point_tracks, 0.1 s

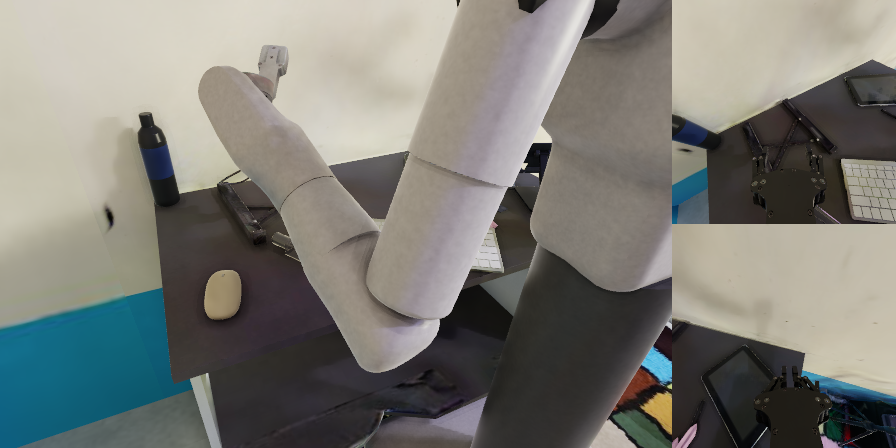R 414 -334 1047, -50 17 85, 77 -36 52, 11. L -114 -126 785, 0 7 100, 100 9 0, 70. Camera 472, 0 -84 -55
0: (541.5, 70.6, 0.945)
1: (494.6, 94.6, 1.039)
2: (501.6, 92.2, 1.055)
10: (265.7, 141.2, 0.665)
11: (299.7, 160.2, 0.784)
12: (252.9, 156.0, 0.785)

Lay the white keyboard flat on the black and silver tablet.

0: (539.1, 74.1, 0.923)
1: (493.6, 100.4, 1.019)
2: (498.0, 98.6, 1.030)
10: (266.7, 143.5, 0.668)
11: (305.5, 168.2, 0.781)
12: (261.0, 158.1, 0.792)
